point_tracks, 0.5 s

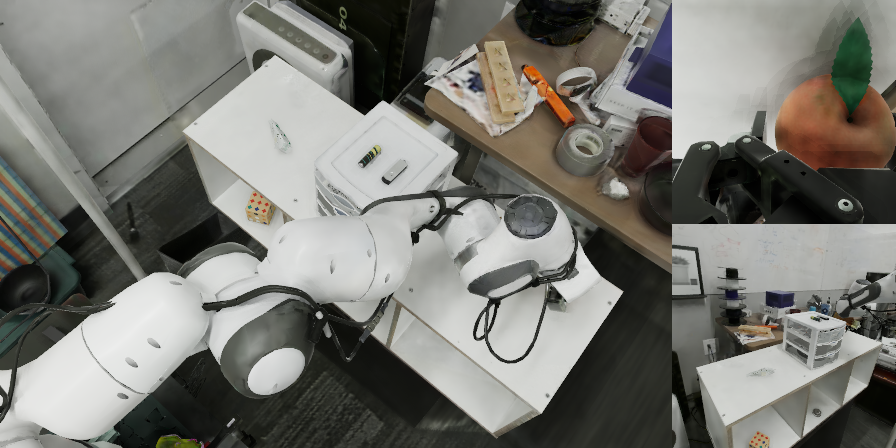R 434 100 1085, 48 32 82, 24 -94 23, 86. Camera 1333, 0 -46 -89
0: (557.1, 260.1, 0.987)
1: (563.5, 305.3, 1.073)
2: (571.8, 250.6, 1.098)

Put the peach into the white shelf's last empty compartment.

0: (559.5, 260.3, 0.988)
1: (565.8, 304.5, 1.075)
2: (574.2, 249.8, 1.098)
